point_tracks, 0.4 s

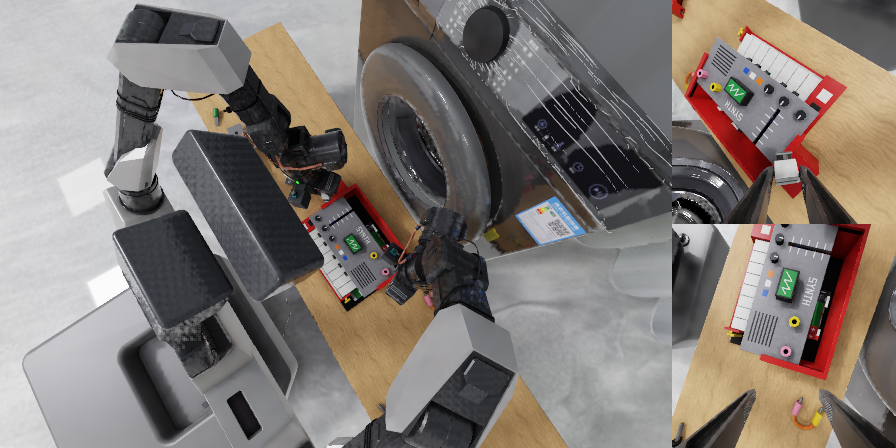R 144 115 690, -3 26 97, 63 -75 22, 55. L -25 -73 753, 32 30 90, -90 -19 38, 19. Camera 1167, 0 -23 -97
0: (419.8, 272.2, 0.574)
1: (393.6, 292.6, 0.682)
2: (414.3, 264.9, 0.698)
10: (304.2, 168.7, 0.645)
11: (317.9, 190.9, 0.761)
12: (332.8, 193.5, 0.746)

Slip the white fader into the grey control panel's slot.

0: (432.6, 288.2, 0.564)
1: (399.8, 301.5, 0.674)
2: (428.6, 281.4, 0.686)
10: (314.5, 182.8, 0.638)
11: (331.8, 194.2, 0.754)
12: (340.5, 198.6, 0.745)
